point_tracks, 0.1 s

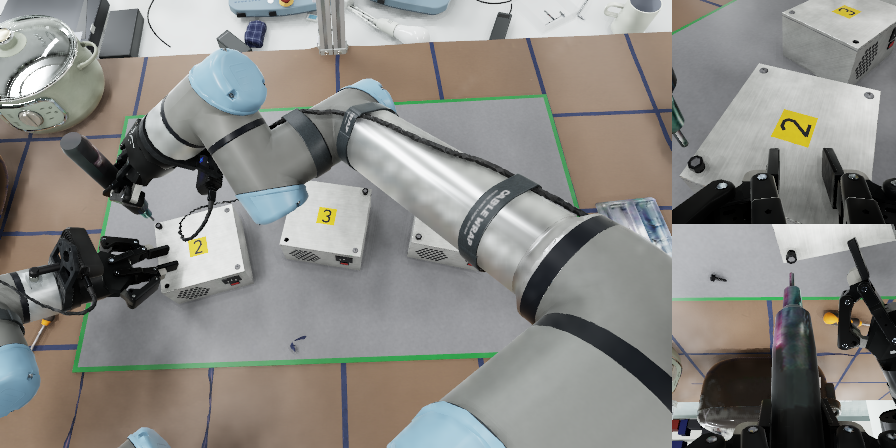R -339 -63 661, -74 30 61, 3 91 -41, 35. L -298 61 760, 69 -20 70, 58 73 -36, 32. Camera 815, -4 -41 -91
0: (152.5, 151.2, 0.589)
1: (117.9, 167.2, 0.673)
2: (111.5, 198.4, 0.650)
10: (92.6, 278.1, 0.676)
11: (172.9, 270.3, 0.751)
12: (160.0, 247.6, 0.769)

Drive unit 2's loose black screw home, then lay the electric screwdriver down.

0: (156.2, 156.8, 0.600)
1: (119.9, 181.5, 0.677)
2: (117.6, 192.7, 0.668)
10: (95.3, 279.5, 0.683)
11: (174.5, 271.5, 0.758)
12: (161.9, 249.2, 0.777)
